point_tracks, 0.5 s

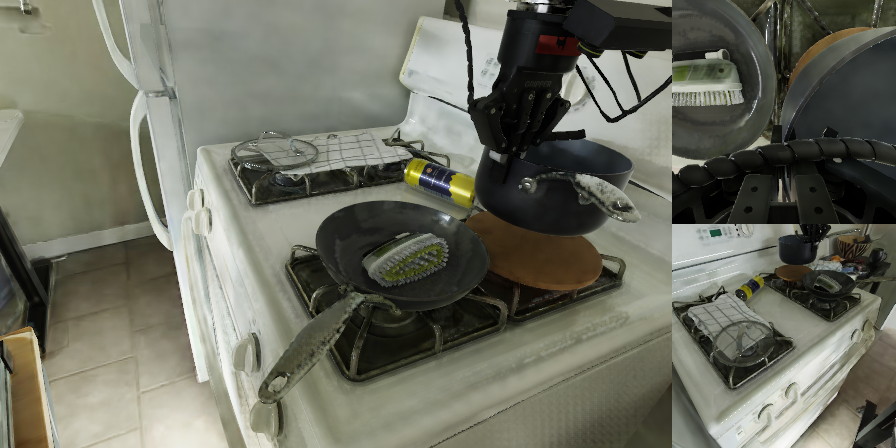R 194 -62 465, -7 86 50, 90 -17 41, 6. Camera 354, 4 -85 -53
0: (535.6, 61.4, 0.405)
1: (494.2, 172.2, 0.460)
2: (510.3, 169.8, 0.471)

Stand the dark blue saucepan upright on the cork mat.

0: (532.3, 103.7, 0.423)
1: (496.0, 204.2, 0.482)
2: (508.0, 201.3, 0.490)
